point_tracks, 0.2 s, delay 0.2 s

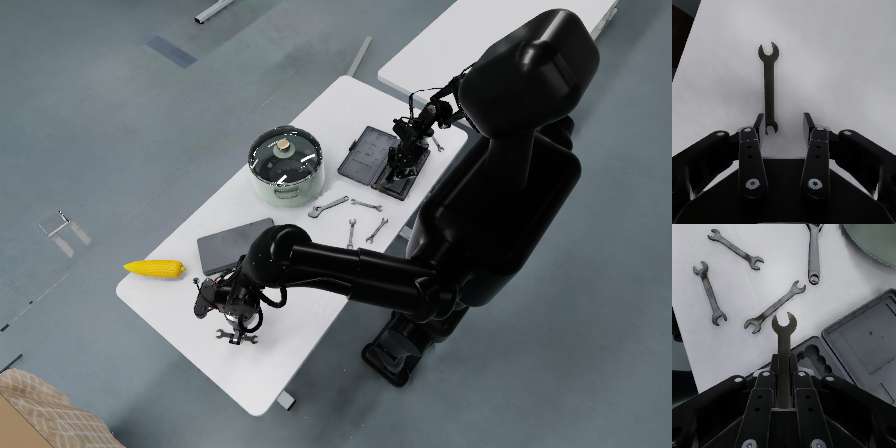R 178 -148 1289, -45 66 60, -50 -75 44, 12. L -246 272 1061, -13 48 87, 16 -85 50, 43. Camera 1113, -1 -50 -86
0: (411.4, 150.5, 1.217)
1: (393.2, 182.3, 1.282)
2: (387.7, 175.3, 1.296)
10: (240.8, 312.5, 0.957)
11: (247.6, 314.0, 1.077)
12: (241.3, 337.0, 1.046)

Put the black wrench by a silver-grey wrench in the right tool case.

0: (417.1, 143.8, 1.256)
1: (397.5, 172.9, 1.326)
2: (394.5, 168.7, 1.335)
10: (240.9, 312.5, 0.957)
11: (247.6, 313.7, 1.077)
12: (241.2, 337.1, 1.046)
